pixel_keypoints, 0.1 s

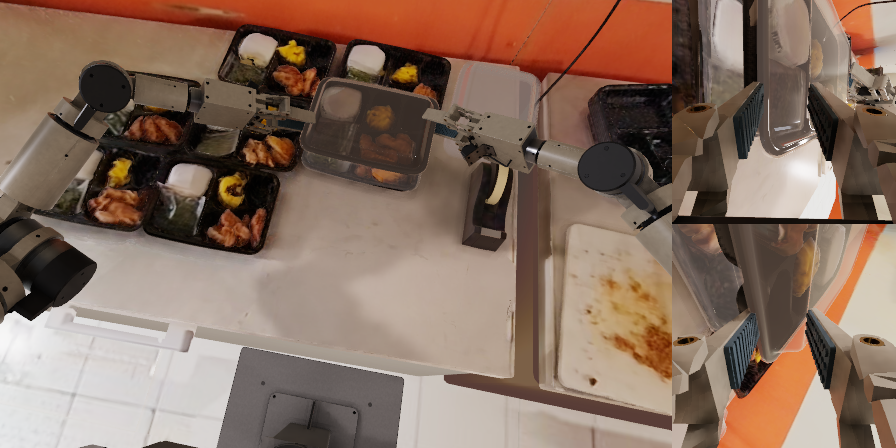R 179 -183 750, -65 -39 66, -50 -43 -75, 32. L -60 -185 752, 87 6 49, 49 -18 -85, 30. Camera 764, -1 -35 -94

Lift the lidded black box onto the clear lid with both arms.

R655371500602364512589326489 L405327501479335486462359514
